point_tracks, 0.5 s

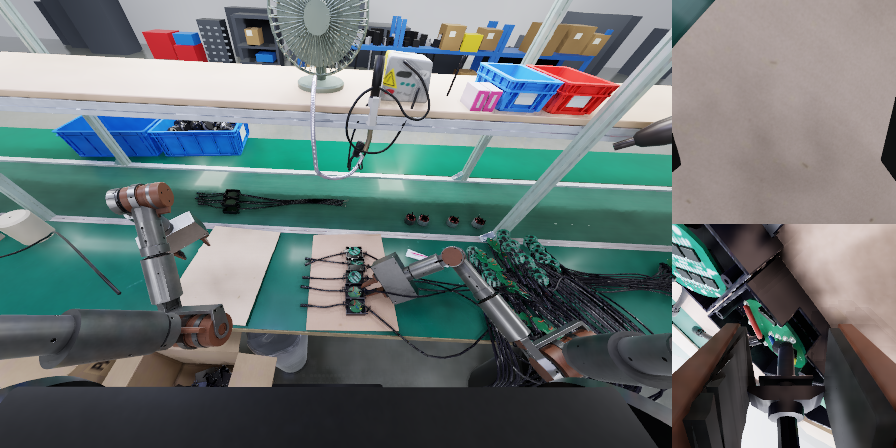R 109 220 728, -76 46 46, 53 85 3, 24. L -469 81 711, -4 46 89, 80 -52 30, 72. Base. Head 0 49. Camera 720, 4 -67 -74
0: (399.7, 276.6, 0.673)
1: (364.6, 283.2, 0.728)
2: (371.4, 294.1, 0.729)
10: (171.2, 233.2, 0.604)
11: (208.2, 240.8, 0.725)
12: (180.6, 256.3, 0.697)
base: (0.000, 0.000, 0.000)
head: (0.000, 0.851)

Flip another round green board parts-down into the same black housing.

0: (399.5, 276.6, 0.667)
1: (365.1, 287.2, 0.715)
2: (371.4, 288.7, 0.740)
